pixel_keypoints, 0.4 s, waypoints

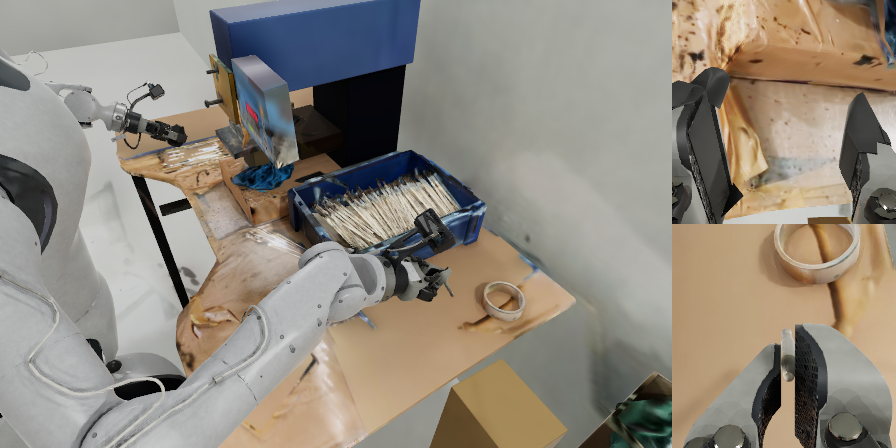R 192 94 763, 81 3 59, 40 70 -59, 5. L -434 -243 1182, 88 23 42, 39 18 -90, 41. Camera 751, 0 -75 -66

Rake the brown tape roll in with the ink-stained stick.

R564573517609565510614577513 L301348506348368506346367511
